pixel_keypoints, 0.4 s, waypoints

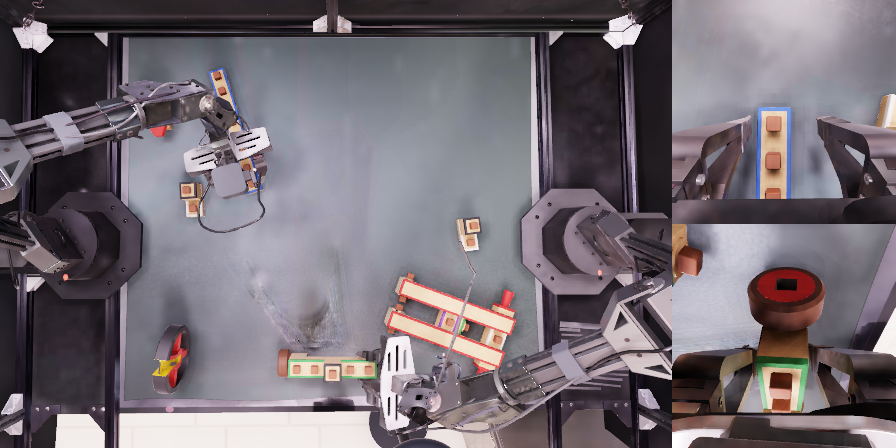R 49 264 787, -45 3 89, -1 100 -4, 36. L -173 -80 815, 13 48 87, -95 32 -4, 54. Camera 846, 1 -4 -100

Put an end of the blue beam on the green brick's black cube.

R572745492532695493532736492 L390372501394442502431424501
